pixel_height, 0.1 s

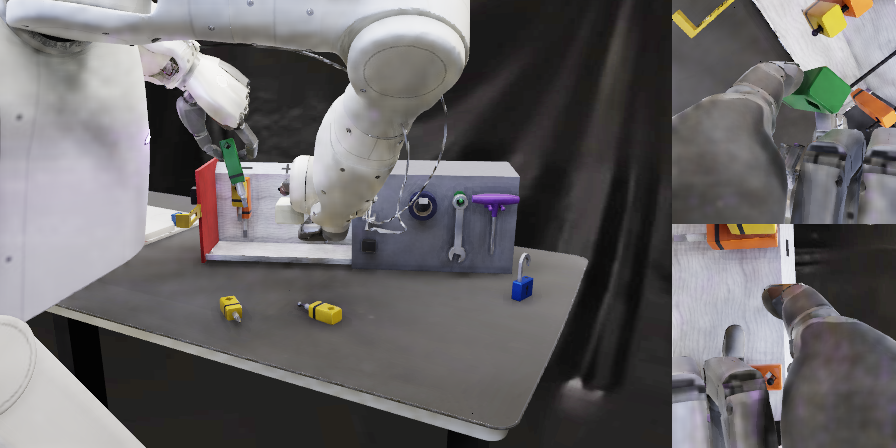R -74 268 1021, -74 13 66, -52 -73 -44, 28, tips -43 -81 196, -41 -116 195, -23 -77 97, -3 -80 91, 15 -86 82. L -175 195 1030, -1 85 53, 100 -3 7, 23, tips -41 83 196, -41 114 196, -20 77 100, 0 78 93, 19 82 85. Camera 397, 0 29 96, 100 0 0

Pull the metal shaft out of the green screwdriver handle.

R282192142514483481499t500500500i500500500m500500500l500500500 L230155202500500500477
